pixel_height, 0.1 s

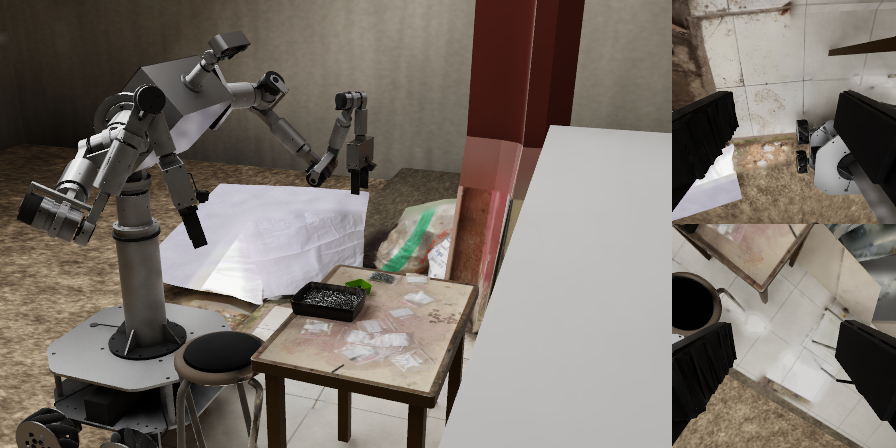R -291 518 1343, 27 96 -4, 31 -13 -94, 72. L 80 680 2220, -1 100 -2, -38 -2 -93, 72. Camera 848, 0 34 94, 100 0 0

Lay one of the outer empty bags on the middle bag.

R201235334501501501500 L360187168500500500499
